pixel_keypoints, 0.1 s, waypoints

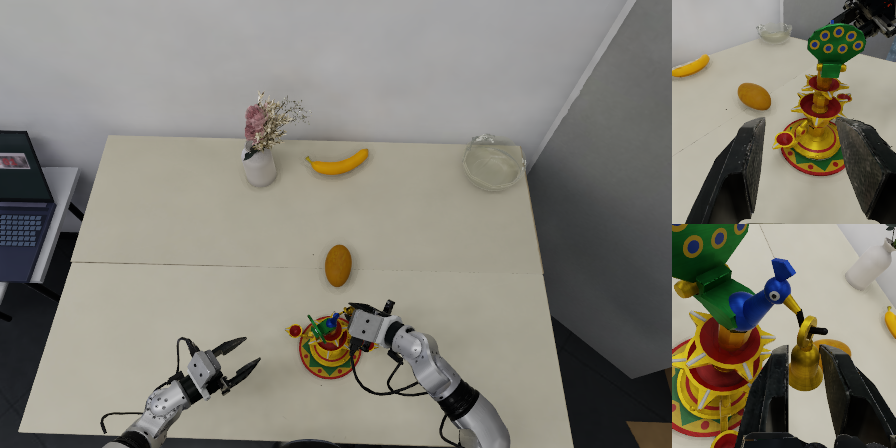R 31 176 949, -69 -26 67, 36 -93 1, 17. L -168 243 897, 78 -46 42, 61 70 -37, 43. Camera 1107, -2 -46 -89

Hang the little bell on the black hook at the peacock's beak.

R562667501513636498516623498 L356746501423710500403668502
